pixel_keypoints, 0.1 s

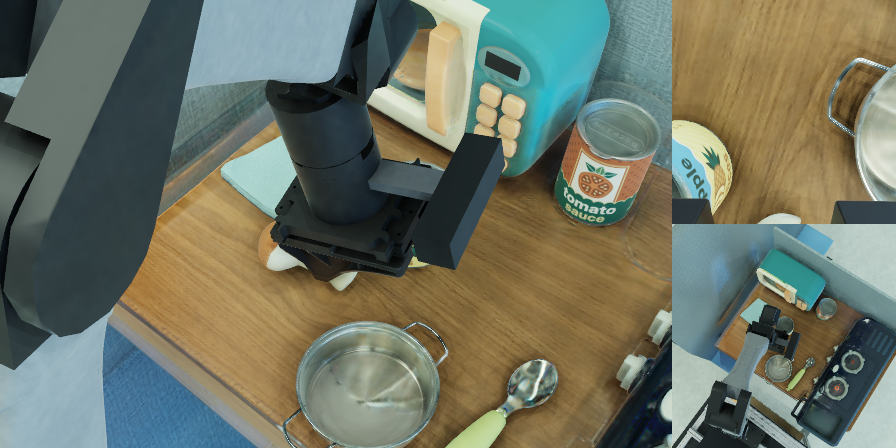R -8 27 689, 24 64 73, -44 74 -51, 18. Camera 578, 0 -62 -79

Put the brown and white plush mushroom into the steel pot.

R446365459496518458484547470
